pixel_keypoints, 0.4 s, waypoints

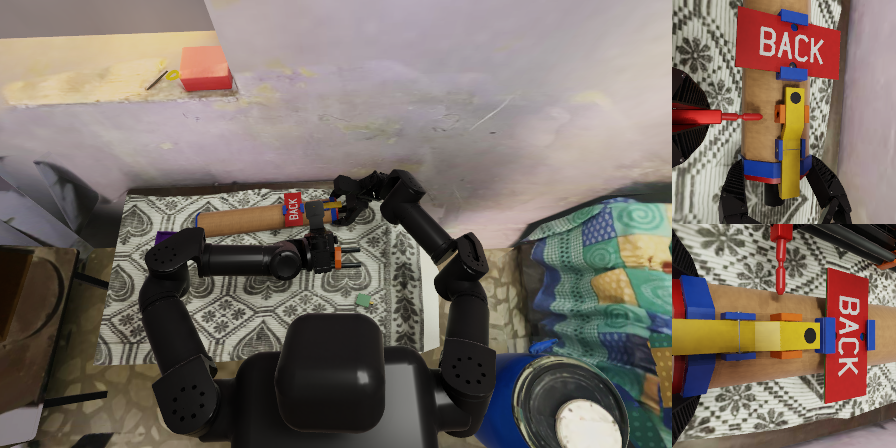R -11 -42 1212, -64 35 69, -12 -93 35, 84. L -53 34 1123, -6 -16 99, 99 -11 4, 13. Camera 1153, -1 -35 -94

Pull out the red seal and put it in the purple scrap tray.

R523458493501504492497457495 L472523477475511479469513479
